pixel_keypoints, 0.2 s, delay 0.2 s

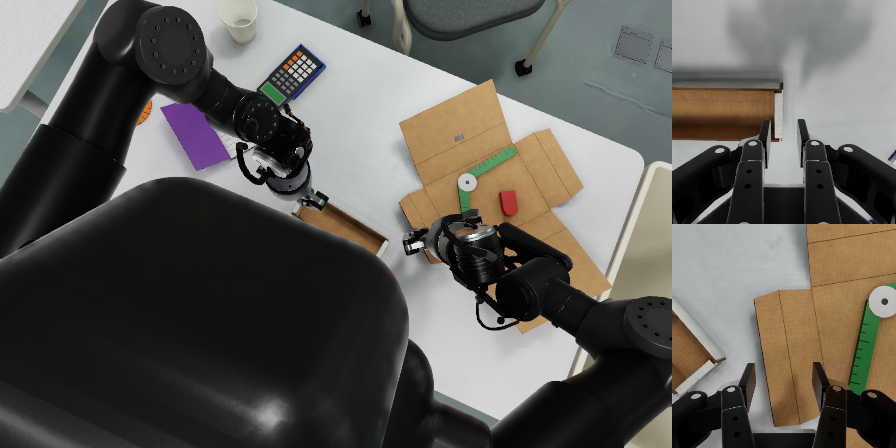R 172 10 981, -9 -12 99, 96 -29 5, 51. L -74 -52 998, 2 18 98, -85 -52 11, 25. Camera 1047, 0 -16 -99

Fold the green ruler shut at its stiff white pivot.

R663524523625509522659506519 L454433500450448500472469500
